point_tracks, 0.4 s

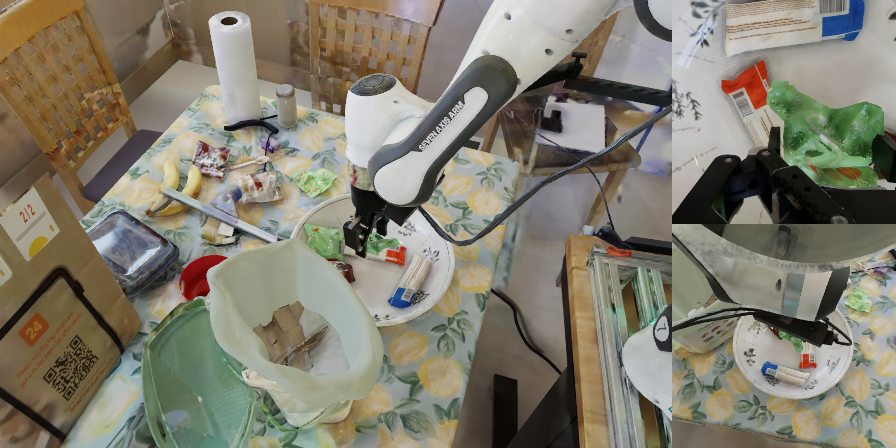R 70 36 1021, 5 71 70, -61 58 -54, 67. Camera 902, 0 -65 -76
0: (371.5, 196.5, 0.937)
1: (384.2, 229.5, 1.045)
2: (358.7, 256.3, 0.998)

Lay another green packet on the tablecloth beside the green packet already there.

0: (367.8, 171.8, 0.977)
1: (379.0, 207.3, 1.082)
2: (357.5, 229.4, 1.040)
